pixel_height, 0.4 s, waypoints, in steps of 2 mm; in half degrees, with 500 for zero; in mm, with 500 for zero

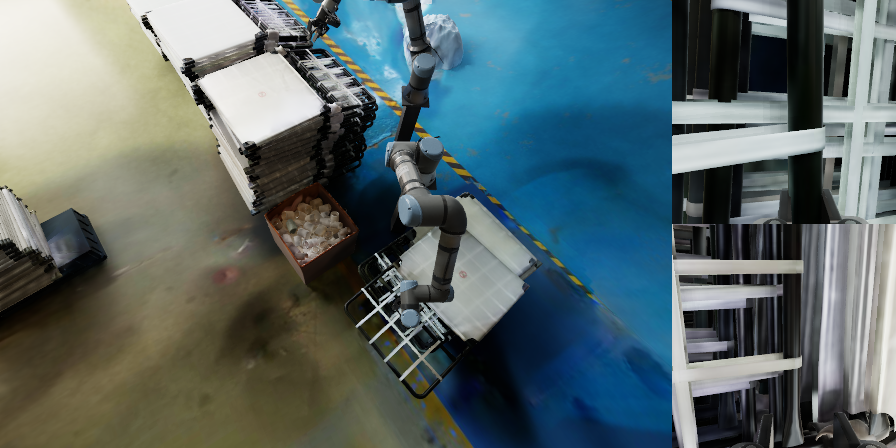R -114 1053 1644, -54 82 -20, -67 -56 -49, 39. L 409 1584 292, 28 93 23, 72 -36 59, 20. Camera 1934, 1 89 45, 100 -2 0

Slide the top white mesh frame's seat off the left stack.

R312039440500500500499 L410317168500500500480
